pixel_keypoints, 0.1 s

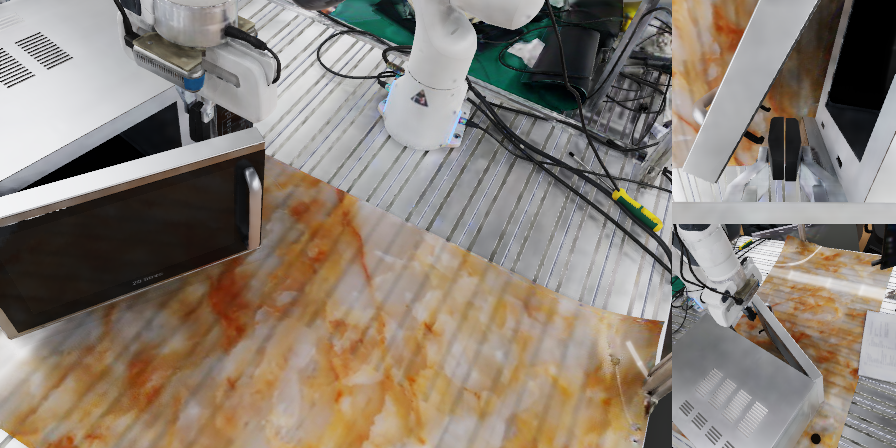R -174 -116 729, -15 64 75, -86 -46 22, 0. Camera 784, 13 -60 -79

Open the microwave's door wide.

R374277485380402484368392484
